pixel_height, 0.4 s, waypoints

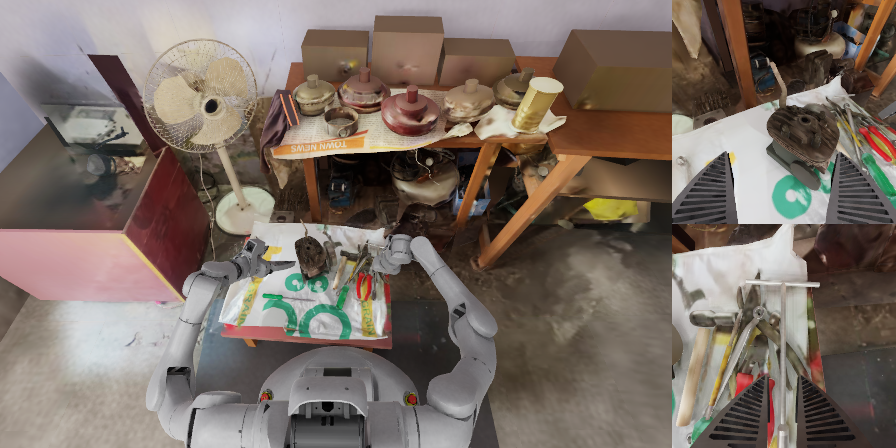R 142 1217 722, -13 94 31, 97 18 -14, 32. L -244 1064 704, 42 64 64, 83 0 -55, 119. Camera 1290, -2 78 63, 100 3 0

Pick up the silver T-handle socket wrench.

R378271069500500500490 L280256227500500500500
